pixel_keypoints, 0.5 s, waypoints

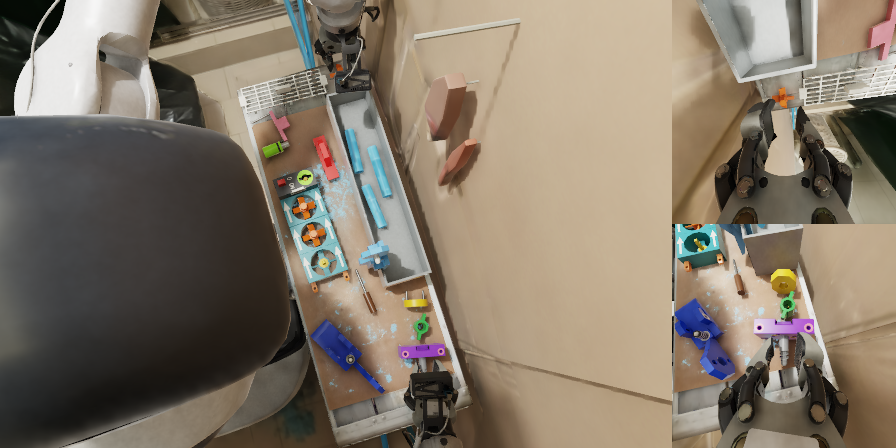R 174 276 967, -4 -70 72, 100 -6 0, 29. L 7 -334 1044, 2 27 96, -99 11 -1, 26. Camera 1056, 0 -19 -98

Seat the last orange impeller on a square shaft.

R600803500575713500603711500 L504205540493262535516255536
